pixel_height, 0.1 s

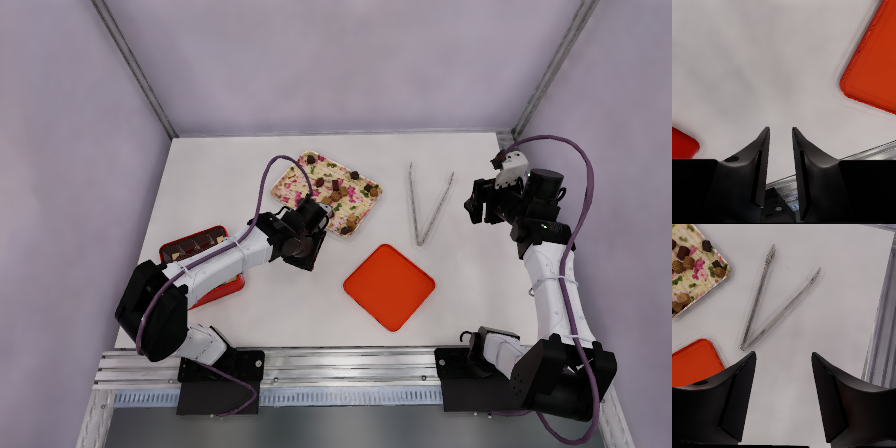R 327 746 491, -23 51 83, 96 0 27, 61. L -90 857 387, 18 92 35, 91 -3 -41, 25. Camera 966, -2 87 50, 100 2 0

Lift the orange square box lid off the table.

R480201219500500500499 L340259099505515499501
